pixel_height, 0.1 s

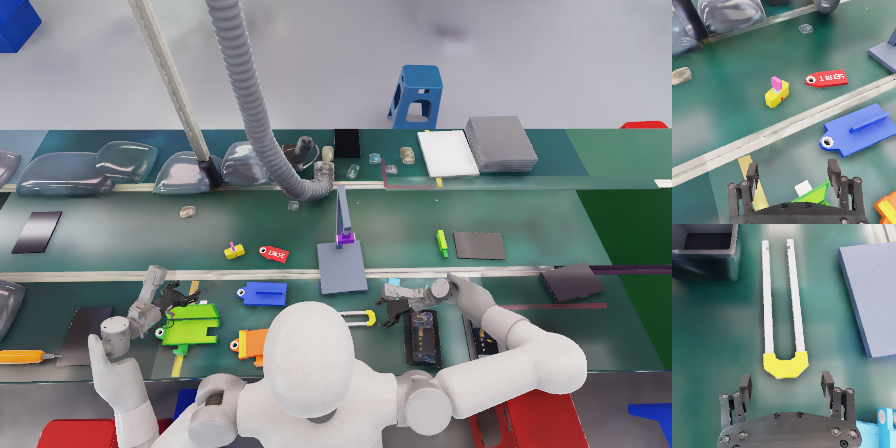R 174 1190 414, -70 72 -2, -2 0 100, 70. L -446 1040 436, 31 58 75, 93 -1 -37, 70. Camera 1244, 1 84 55, 100 -2 0

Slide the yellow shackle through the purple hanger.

R380314048501498500500
